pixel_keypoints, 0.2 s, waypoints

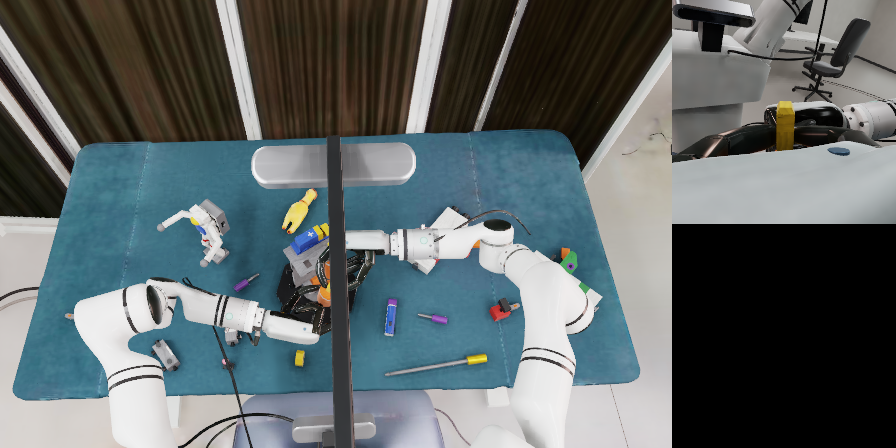R -10 118 983, -48 82 -31, -87 -49 5, 12, tips -7 101 113, -25 112 146, -24 69 86, -40 74 74, -55 78 62. L -18 139 1063, 61 -59 53, 75 66 -12, 36, tips -12 92 124, 3 125 151, 10 72 83, 28 75 80, 45 79 71. Camera 1238, -1 -49 -87

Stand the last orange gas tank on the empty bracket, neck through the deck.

R525515500508608500481585501t498496507i500508502 L451671499496613500488603496t500500500i500500500
